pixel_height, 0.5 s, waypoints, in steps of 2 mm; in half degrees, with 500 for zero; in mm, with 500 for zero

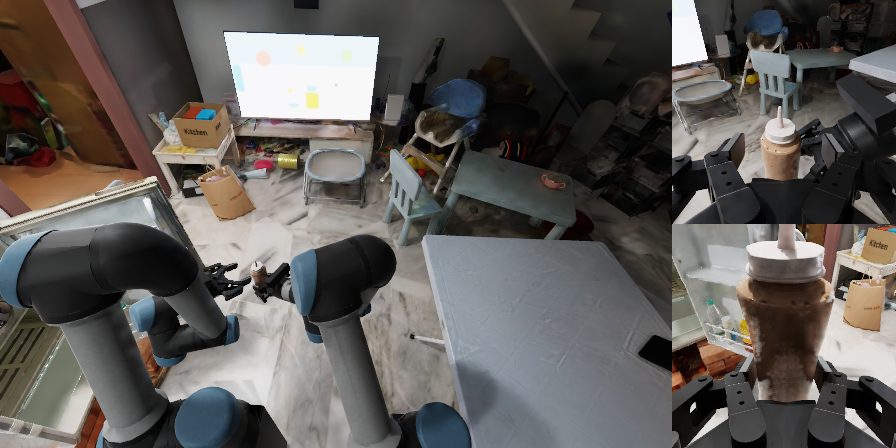R -243 916 575, -74 47 48, 55 0 84, 50. L -285 796 531, 64 34 69, 73 0 -68, 68. Camera 1678, 2 72 69, 100 -3 0

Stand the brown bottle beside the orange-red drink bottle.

R262282381500500500460 L255267429500500500495
